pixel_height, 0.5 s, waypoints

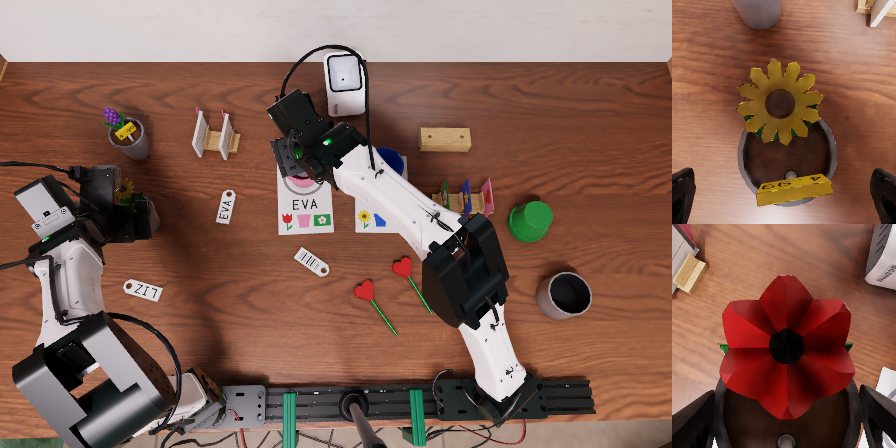R -42 784 427, -19 84 51, 93 -1 37, 72. L -372 807 302, -2 82 57, 100 0 4, 91. Camera 926, 3 94 33, 100 -3 0

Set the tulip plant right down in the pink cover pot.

R301144153502500503459 L123211120500500500501
